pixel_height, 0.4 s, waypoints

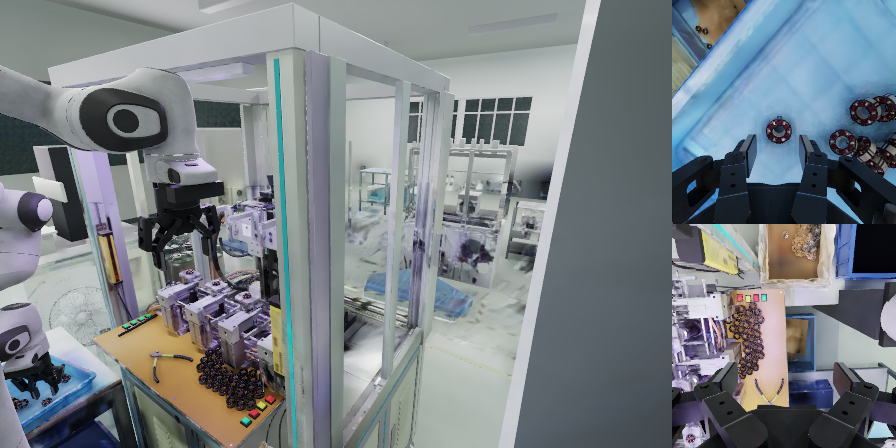R -293 245 573, -2 100 0, -58 -1 -81, 85. L -976 849 856, 0 100 1, -93 0 -37, 39. Camera 897, 0 29 96, 100 0 0

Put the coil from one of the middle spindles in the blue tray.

L046347225499515500509
